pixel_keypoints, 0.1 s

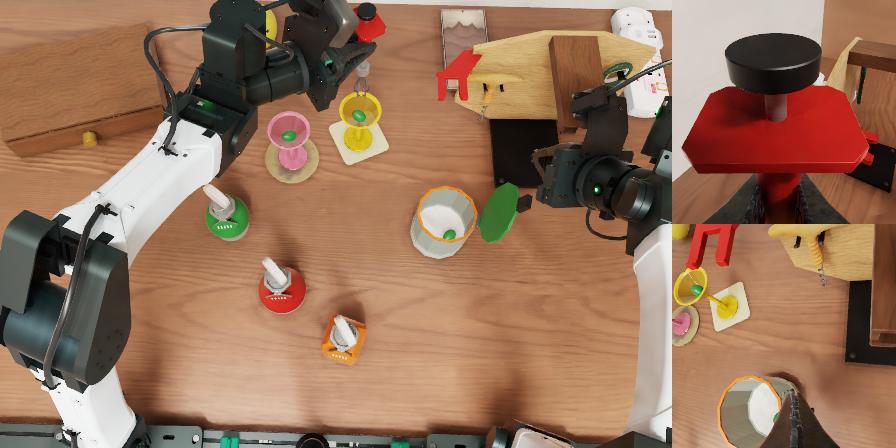R 255 -81 722, -35 -35 87, 93 -4 36, 0. L 36 -225 726, 85 -39 35, 49 83 -27, 16. Camera 869, 0 -32 -95

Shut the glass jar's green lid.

R785474479715415486730414481 L445278505533245510524228504
